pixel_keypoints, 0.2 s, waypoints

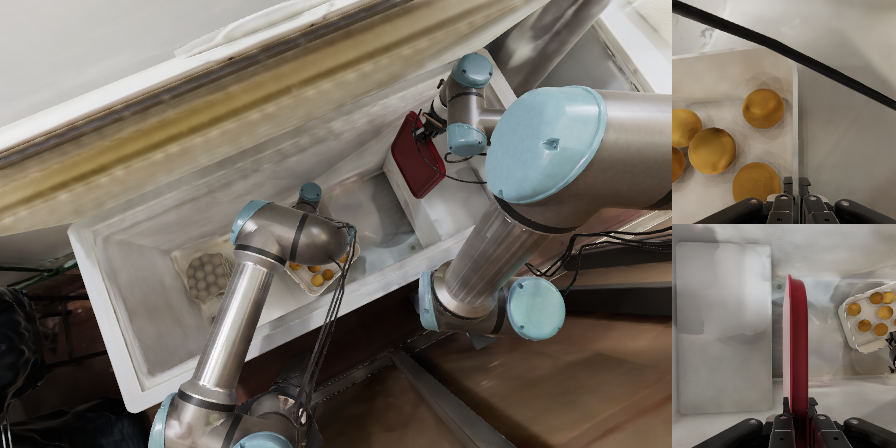R 251 -237 1031, -9 23 97, -90 39 -17, 12. L -129 64 1485, -15 56 82, -69 -65 32, 6. Camera 1551, 0 -19 -98

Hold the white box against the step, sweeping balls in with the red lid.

R604343500591373499585377501 L471499503467521502469525504
